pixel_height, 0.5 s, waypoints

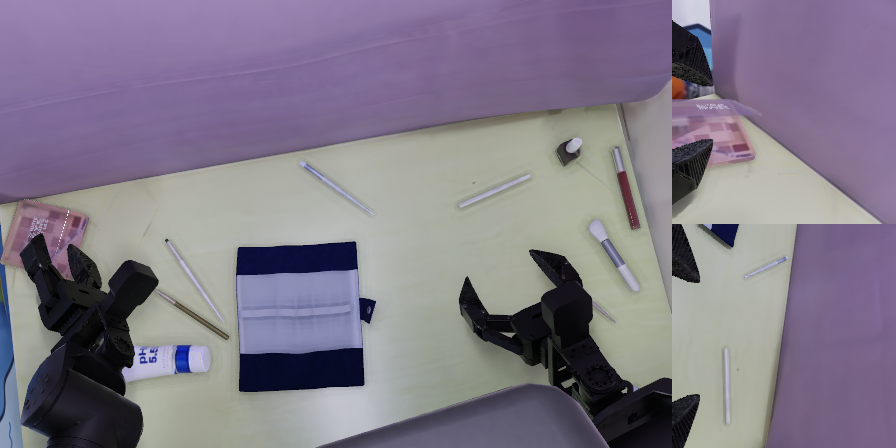R 219 1002 145, -32 59 74, 92 2 39, 95. L -422 1069 176, -47 48 74, 56 81 -18, 51. Camera 1127, 0 98 19, 100 0 0

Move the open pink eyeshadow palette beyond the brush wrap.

L044240073501500500472
